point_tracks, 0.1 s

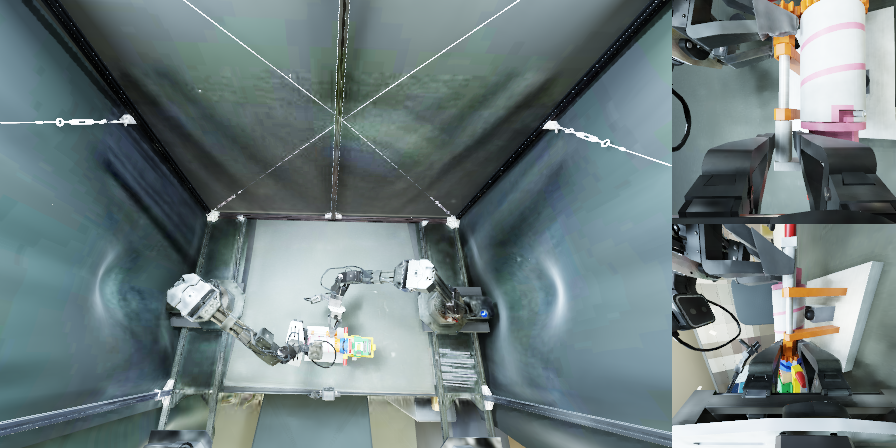R -15 415 1074, -25 96 -12, 2 13 99, 18. L -113 414 1068, 36 4 93, -6 100 -2, 14. Camera 1252, 3 -43 -90
0: (339.9, 301.1, 1.088)
1: (332.0, 333.6, 1.056)
2: (332.3, 331.0, 1.093)
10: (290.1, 344.2, 0.956)
11: (306.0, 337.3, 1.067)
12: (306.6, 328.2, 1.068)

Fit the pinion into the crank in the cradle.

0: (339.9, 301.1, 1.088)
1: (331.9, 334.0, 1.049)
2: (332.4, 330.6, 1.099)
10: (290.0, 344.1, 0.956)
11: (305.8, 339.0, 1.067)
12: (306.6, 326.4, 1.068)
